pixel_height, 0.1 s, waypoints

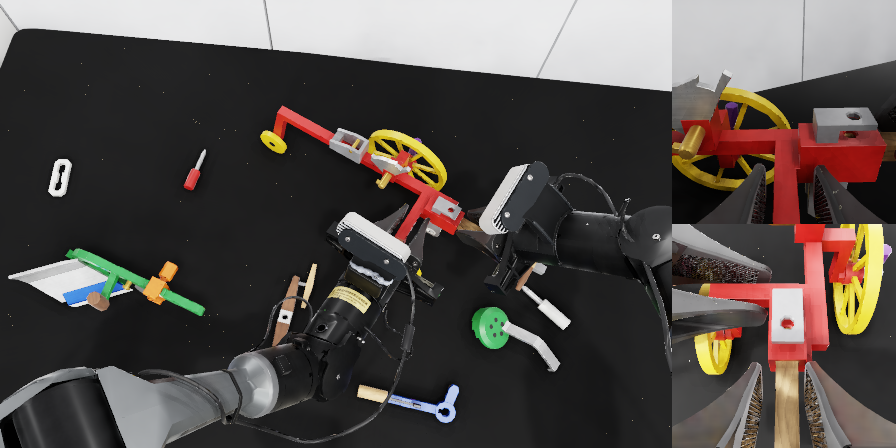R 160 677 260, -60 70 38, 53 0 85, 21. L 90 695 273, 52 24 82, 84 1 -54, 24. Camera 800, 0 93 36, 100 0 0

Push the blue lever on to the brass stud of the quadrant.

R489229136500501500499 L400239109498500500501
